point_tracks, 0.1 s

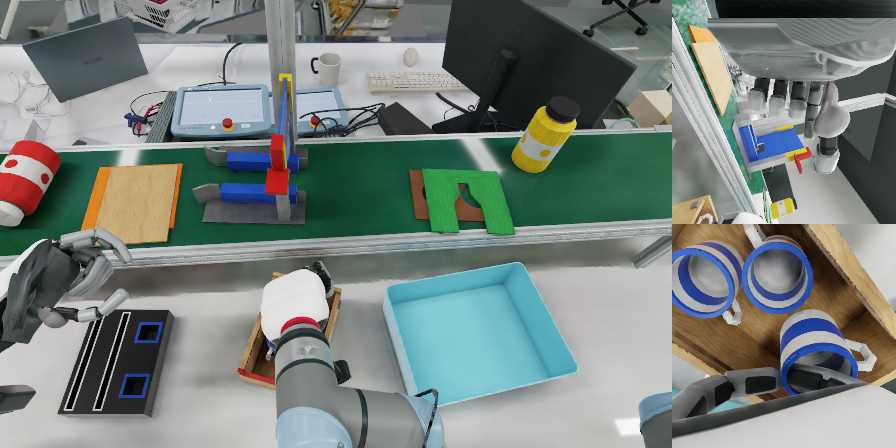R -62 170 758, 13 46 88, -53 -72 45, 3, tips -25 110 199, -22 129 203, -33 93 138, -54 91 136, -77 93 132. L -298 71 537, 100 -3 8, -5 -95 32, 35, tips 5 101 200, 7 155 200, 21 107 130, 41 110 127, 63 116 119. Camera 825, 5 -56 -83
0: (289.9, 293.0, 0.652)
1: (307.1, 316.5, 0.752)
2: (301.2, 306.6, 0.763)
3: (-0.025, 0.110, 0.199)
4: (-0.022, 0.129, 0.203)
5: (-0.033, 0.093, 0.138)
6: (-0.054, 0.091, 0.136)
7: (-0.077, 0.093, 0.132)
10: (28.0, 279.0, 0.528)
11: (122.3, 256.3, 0.546)
12: (117.4, 295.5, 0.528)
13: (0.005, 0.101, 0.200)
14: (0.007, 0.155, 0.200)
15: (0.021, 0.107, 0.130)
16: (0.041, 0.110, 0.127)
17: (0.063, 0.116, 0.119)

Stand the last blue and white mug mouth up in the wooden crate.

0: (291.6, 298.4, 0.671)
1: (307.8, 319.9, 0.772)
2: (302.9, 311.6, 0.781)
10: (23.5, 275.8, 0.520)
11: (117.8, 265.1, 0.532)
12: (116.0, 279.6, 0.526)
13: (0.004, 0.120, 0.188)
14: (0.007, 0.135, 0.190)
